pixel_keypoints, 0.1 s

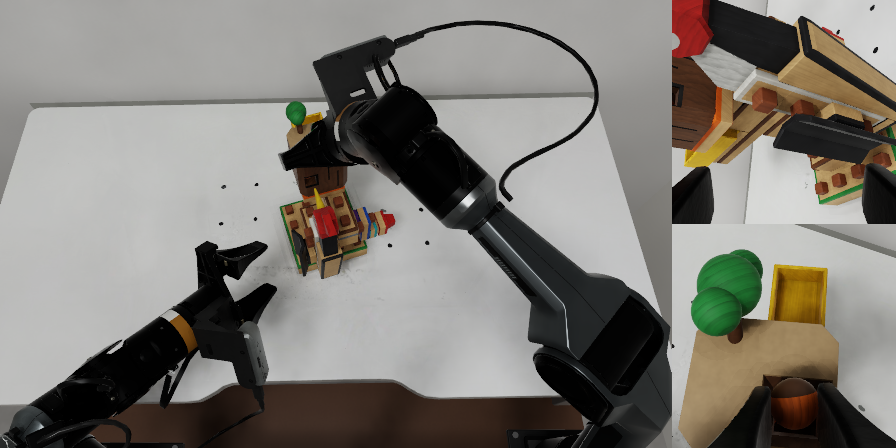R -5 -113 651, -27 -17 95, 91 -38 19, 19. L -101 64 683, 60 -47 65, 11 85 52, 65. Camera 850, -1 -44 -90

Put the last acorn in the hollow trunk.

R525374510484377508508363507 L356649500431609502420530498
